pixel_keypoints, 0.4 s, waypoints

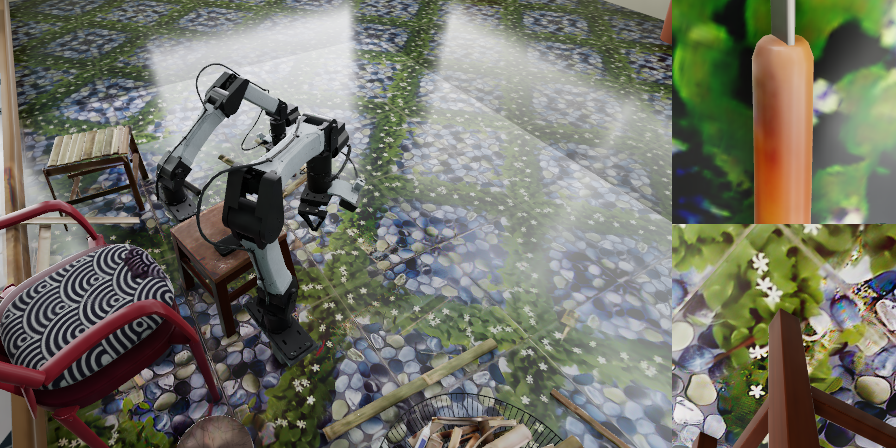R -39 -27 1059, -1 71 71, -24 69 -69, 94. L -215 -248 1703, 1 72 70, 63 -55 55, 51. Camera 1072, 0 -71 -71

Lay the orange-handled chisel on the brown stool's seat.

R483427500490461502478508497 L445376507453410505442420510
